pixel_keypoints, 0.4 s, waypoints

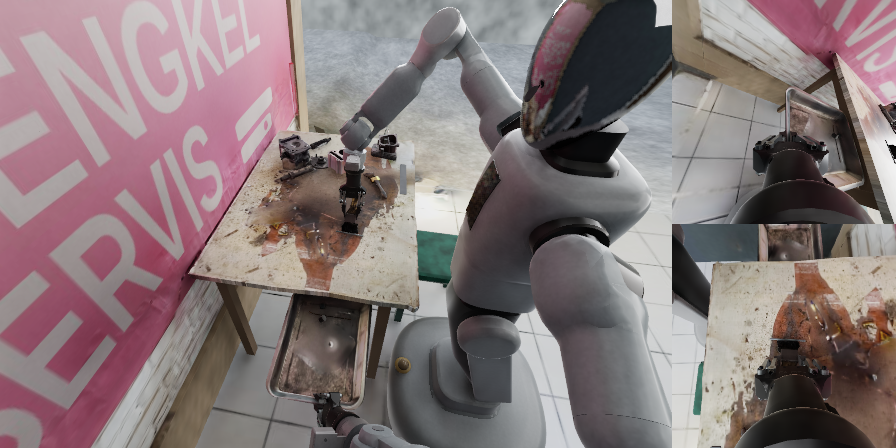R 53 -27 1127, -4 86 52, -98 -13 14, 40. L -53 441 799, -42 13 90, 13 -97 20, 12. Camera 803, 0 -72 -69

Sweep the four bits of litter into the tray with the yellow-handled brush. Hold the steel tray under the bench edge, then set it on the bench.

R515456467516503471510502467 L499788500480752499478764501
